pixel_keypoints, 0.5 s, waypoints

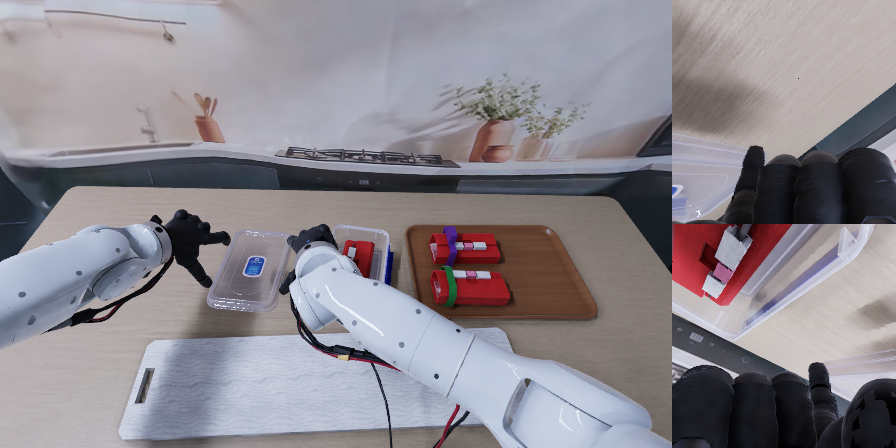R -62 95 767, -32 60 73, -8 75 -65, 87, tips -39 -99 209, -31 -210 200, -10 -146 111, 0 -145 100, 18 -139 91. L -288 78 785, 26 66 70, 16 -75 65, 87, tips -22 91 211, -12 200 208, -2 137 116, 12 137 103, 26 136 94. Camera 698, 0 -69 -72

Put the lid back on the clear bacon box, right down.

R518512483500529490493595484t501499500i501500500 L371482497410511497388572494t501501500i501499500l500500500
